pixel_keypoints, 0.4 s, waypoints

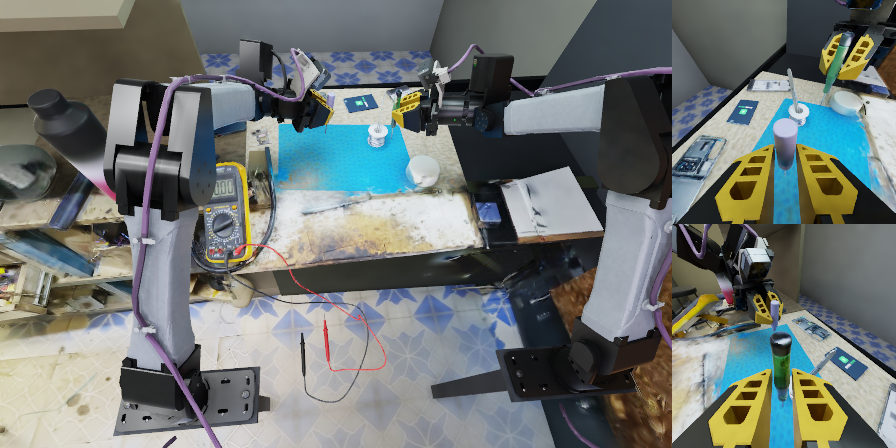R 135 -247 678, -94 -12 33, 28 -82 50, 15. L -19 -259 701, 82 -11 56, 42 78 -46, 17. Camera 584, 3 -51 -86

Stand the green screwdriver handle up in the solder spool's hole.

R618325521560322491562308482 L443321500494335502489323498
